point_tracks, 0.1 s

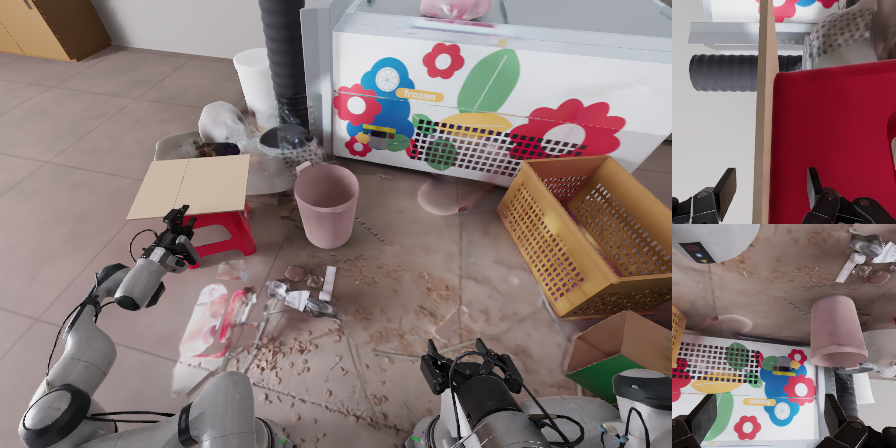R 226 226 562, 0 -31 95, -100 1 0, 89. L -521 -39 1041, 20 -75 63, 1 64 77, 63. Camera 1117, 0 -64 -77
0: (483.2, 396.1, 0.448)
1: (481.7, 341.4, 0.562)
2: (424.9, 341.9, 0.562)
10: (171.2, 239.6, 0.965)
11: (194.1, 220.6, 1.072)
12: (184.9, 205.0, 1.009)

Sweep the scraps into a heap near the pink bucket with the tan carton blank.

10: (161.8, 250.2, 0.923)
11: (187.0, 229.3, 1.030)
12: (177.1, 213.8, 0.967)
